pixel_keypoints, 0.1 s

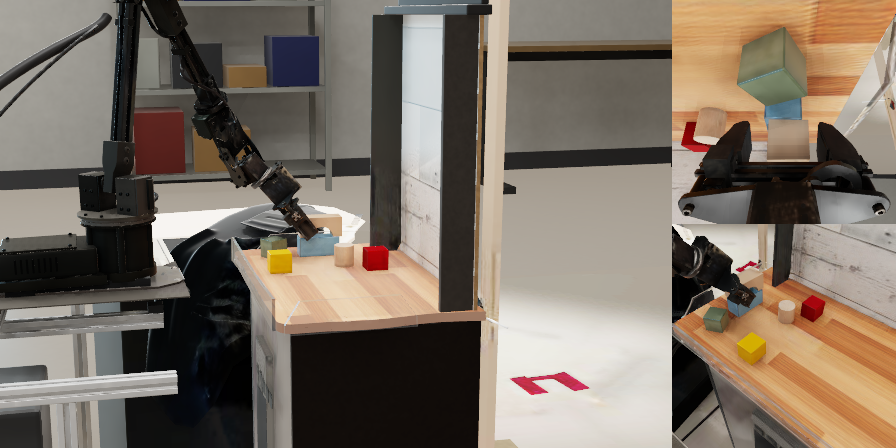R -47 3 1543, 65 72 26, -19 -18 97, 55. Camera 357, -1 -98 -20

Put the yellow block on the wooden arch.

R415388496473484495465469498
